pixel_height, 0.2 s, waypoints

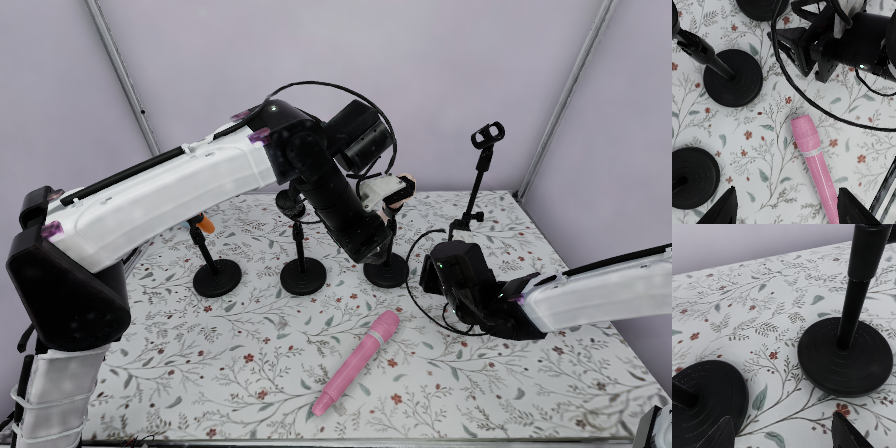R 219 489 446, 6 44 89, 99 11 -12, 59. L 47 347 361, 42 88 21, 48 -2 -88, 61. Camera 579, -1 64 77, 100 1 0

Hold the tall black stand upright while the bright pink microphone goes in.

R450250116521494498501 L368273190486486513499
